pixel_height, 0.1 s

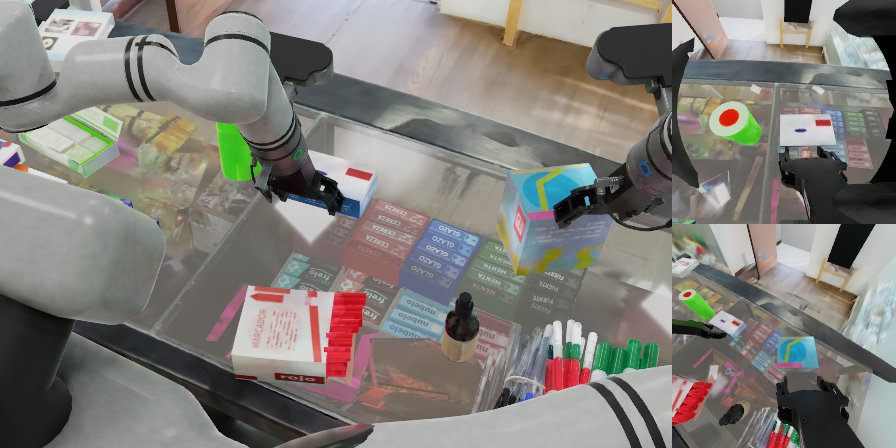R 275 570 563, -6 89 46, 99 -1 15, 62. L -33 676 694, 15 90 41, 93 1 -36, 62. Camera 702, 0 72 69, 100 0 0

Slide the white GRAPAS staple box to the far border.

R595214132500500500500 L323178026507498497500
